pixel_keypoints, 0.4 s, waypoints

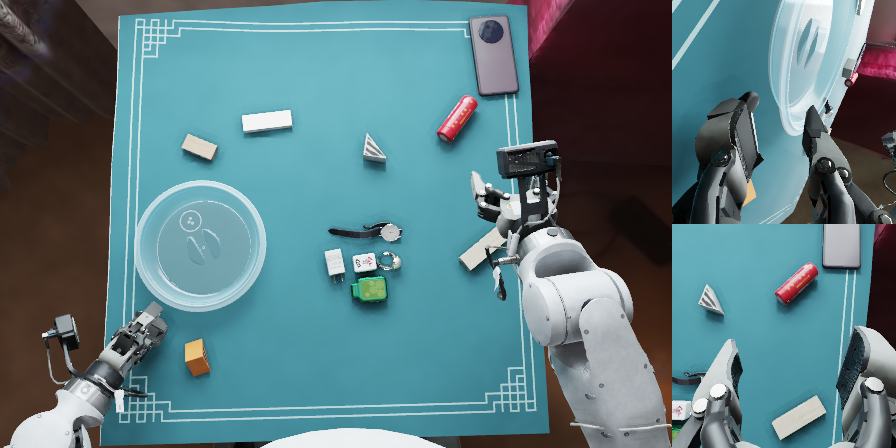R 241 -75 801, -15 -70 70, 99 -17 5, 75. L -309 154 928, 41 -67 62, 25 -57 -79, 30. Camera 992, 0 -15 -99

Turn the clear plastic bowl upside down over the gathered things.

R696510500630431500695416500 L286701521331608521332625516
